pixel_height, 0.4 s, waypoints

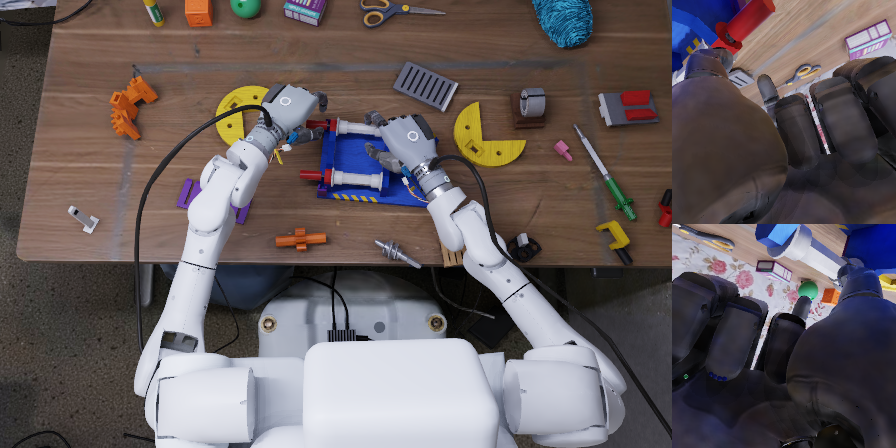R 71 1176 553, -39 79 48, -1 51 -86, 34, tips -59 -146 230, -56 -189 230, -25 -142 130, -7 -150 124, 12 -154 121. L -31 1162 580, 26 93 28, 10 -31 95, 30, tips -53 146 227, -54 184 227, -20 146 129, -1 148 123, 18 153 118. Camera 1279, 0 96 29, 100 0 0

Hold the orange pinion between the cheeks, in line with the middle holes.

R372133104500501500503t500499500i500501500 L320120118499501500503t500500500i500500500
